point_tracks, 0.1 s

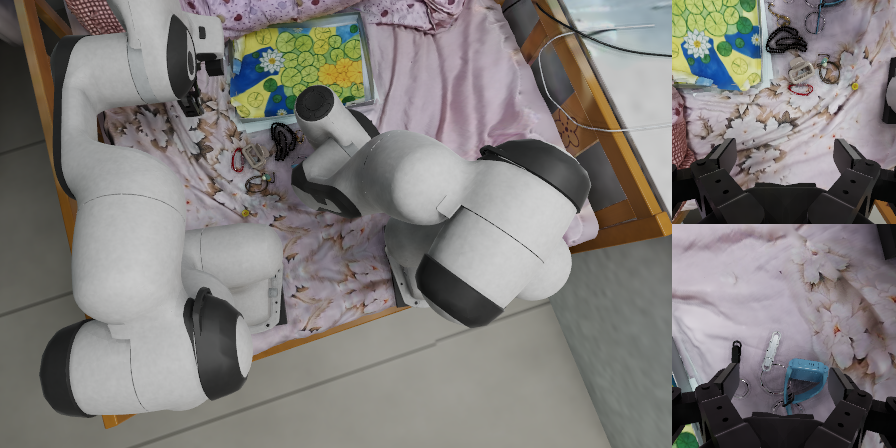R 12 -157 1128, 15 15 98, -20 97 -12, 78. L -270 -261 927, -2 17 99, 12 98 -16, 85. Camera 1214, 0 -16 -99
0: (333.3, 141.5, 1.011)
1: (345.1, 137.8, 1.134)
2: (337.0, 177.5, 1.122)
10: (177.7, 58.1, 0.809)
11: (198.6, 115.1, 0.919)
12: (194.9, 64.6, 0.936)

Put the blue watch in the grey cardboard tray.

0: (324.6, 149.0, 1.039)
1: (338.2, 147.0, 1.163)
2: (328.5, 185.2, 1.148)
